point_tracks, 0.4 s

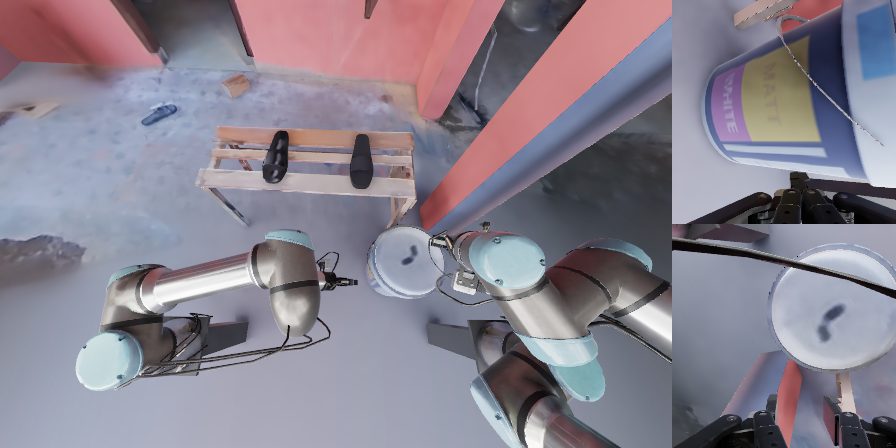R 325 57 579, 30 3 95, -93 -22 30, 42. L 83 258 927, 85 18 50, 53 -20 -83, 0. Camera 1178, -1 -38 -92
0: (467.1, 248.4, 0.464)
1: (466.8, 247.6, 0.569)
2: (442.0, 242.0, 0.588)
10: (331.6, 281.3, 0.867)
11: (356.3, 282.6, 0.919)
12: (353.5, 282.4, 0.935)

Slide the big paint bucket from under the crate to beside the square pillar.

0: (487.2, 242.2, 0.444)
1: (482.4, 241.7, 0.551)
2: (454.0, 236.0, 0.569)
10: (335.9, 285.3, 0.850)
11: (360.5, 287.8, 0.902)
12: (357.6, 287.2, 0.919)
